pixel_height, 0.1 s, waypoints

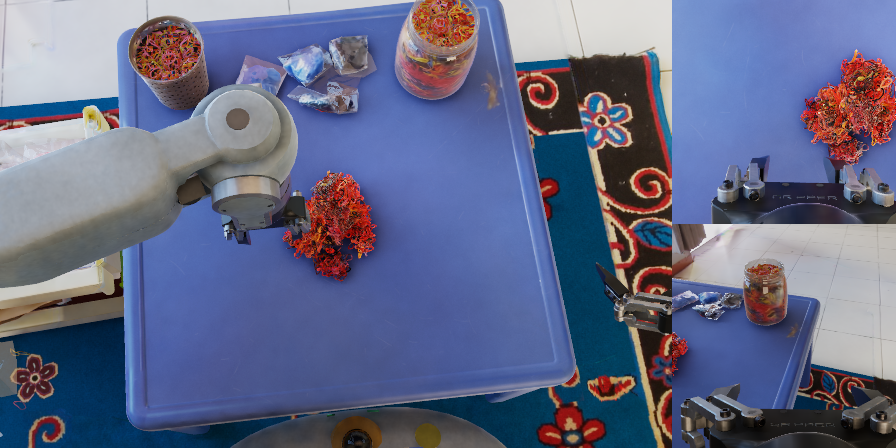R 338 804 222, -30 58 76, 93 1 36, 104. L -80 880 255, 0 100 0, 99 0 10, 53. Camera 994, 0 96 30, 100 0 0

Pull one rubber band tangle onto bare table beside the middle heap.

L296238115500500502499
